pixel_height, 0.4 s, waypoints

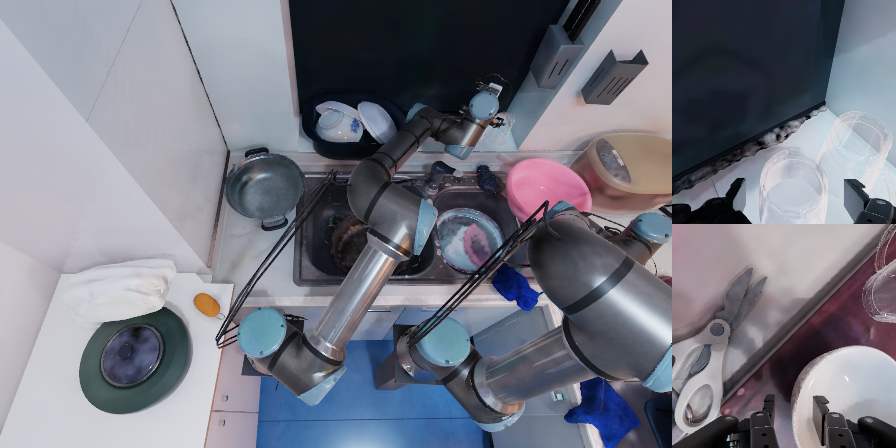R 776 977 339, 17 98 -11, 73 -20 -65, 36. L 530 896 933, 36 72 59, 85 1 -53, 81. Camera 1004, 1 87 48, 100 -1 0

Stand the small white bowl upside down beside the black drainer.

R593286025500500500501 L481118110500500500499
